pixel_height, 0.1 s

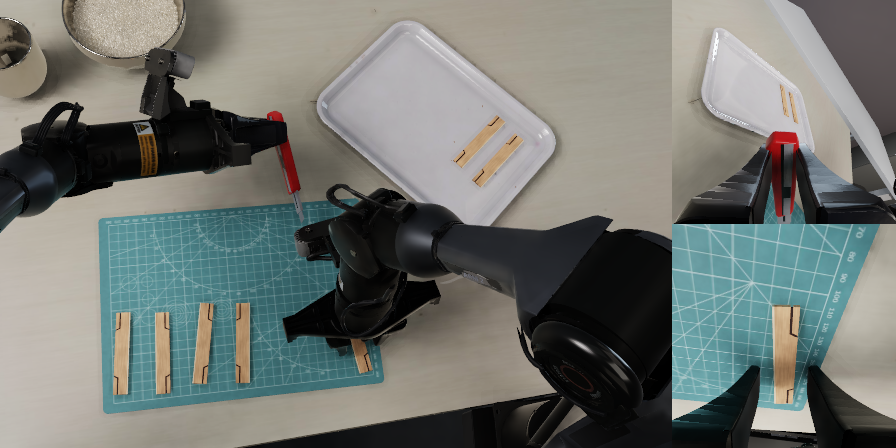R 112 831 165, 8 97 -22, 97 -2 25, 33. L 6 740 367, 91 28 30, 40 -76 -51, 16. Camera 850, 10 94 33, 99 -10 0

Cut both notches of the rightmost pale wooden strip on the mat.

R357341024528499509501 L272134108500501500484
